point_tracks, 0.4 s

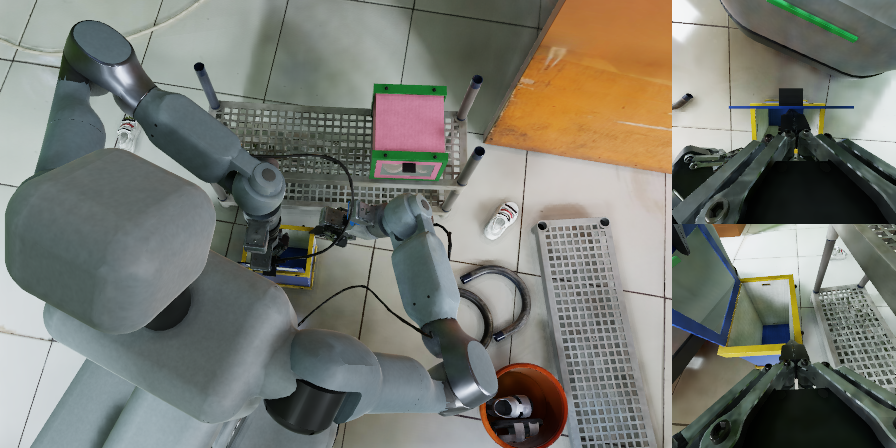R -60 21 1378, -71 12 70, 11 -95 28, 0. L -149 88 1272, -2 52 85, -100 -9 3, 0. Camera 1521, 0 -29 -96
0: (346.8, 226.7, 1.294)
1: (311.2, 236.4, 1.375)
2: (312.2, 228.6, 1.381)
10: (266.4, 236.0, 1.170)
11: (266.3, 262.1, 1.273)
12: (275.0, 262.9, 1.272)

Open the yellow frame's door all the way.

0: (347.8, 226.8, 1.294)
1: (311.9, 239.4, 1.373)
2: (313.6, 226.6, 1.382)
10: (266.1, 233.4, 1.162)
11: (265.9, 260.2, 1.264)
12: (274.8, 261.1, 1.263)
